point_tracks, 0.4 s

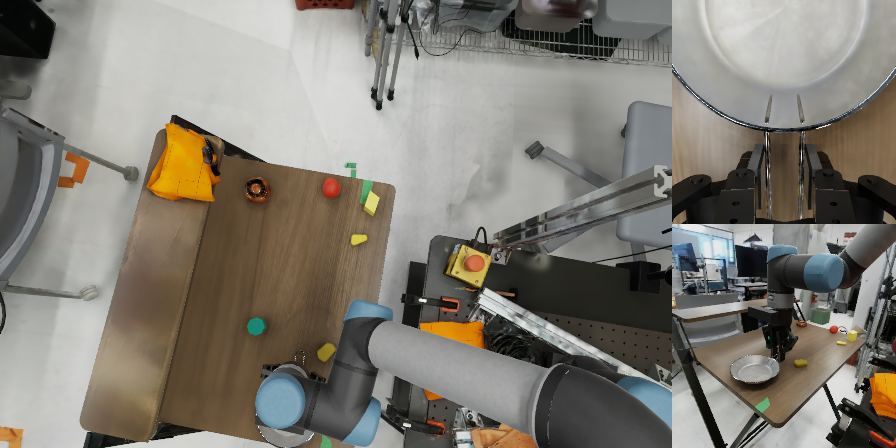R -86 322 945, 0 18 98, -98 -21 4, 21. Camera 1025, 0 -18 -98
0: (290.8, 381.9, 0.826)
1: (305.9, 374.2, 0.944)
2: (287.3, 370.0, 0.945)

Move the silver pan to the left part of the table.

0: (292.6, 381.5, 0.833)
1: (312.2, 374.9, 0.950)
2: (284.1, 368.6, 0.953)
